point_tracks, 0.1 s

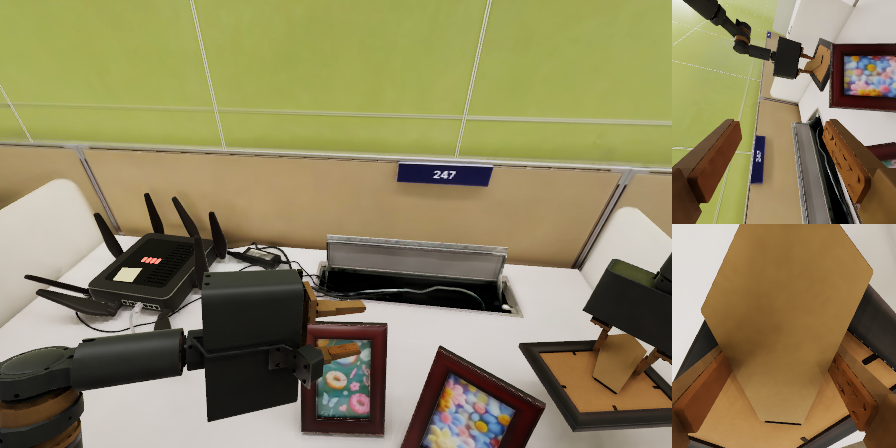R 465 215 525, -3 85 52, 66 41 -63, 49. L 16 115 351, 95 -2 32, -8 95 30, 46. Base. Camera 597, -1 -82 -57
0: (660.0, 302.1, 0.462)
1: (594.7, 341.7, 0.547)
2: (645.7, 369.8, 0.503)
10: (236.0, 344.1, 0.313)
11: (347.7, 354.0, 0.361)
12: (353.3, 302.5, 0.341)
base: (0.000, 0.000, 0.000)

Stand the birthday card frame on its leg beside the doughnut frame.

0: (649.0, 270.7, 0.451)
1: (588.2, 323.6, 0.521)
2: (632.0, 341.1, 0.493)
10: (249.1, 352.4, 0.312)
11: (359.9, 361.3, 0.359)
12: (366.3, 311.2, 0.339)
